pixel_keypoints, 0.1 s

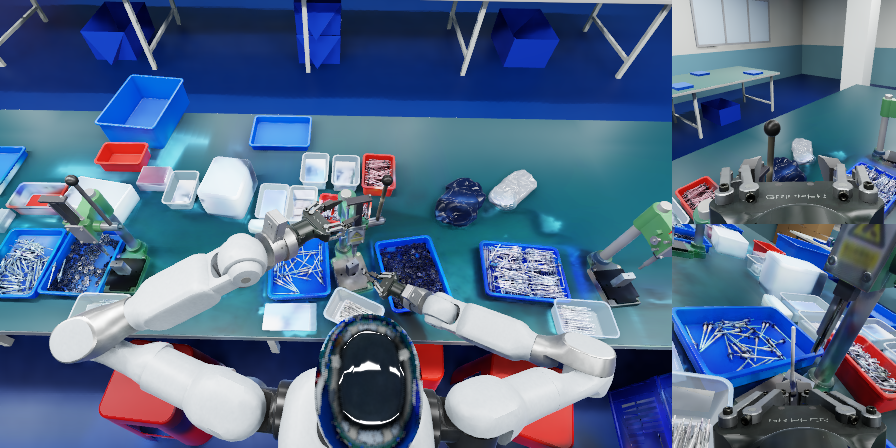R 102 170 1246, -67 -29 69, 54 -82 18, 6. L 29 -36 888, 73 -37 58, 66 62 -43, 60. Camera 1273, 1 -57 -82

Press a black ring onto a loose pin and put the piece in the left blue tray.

R554598484525584489527576485 L474506500524494498500463502
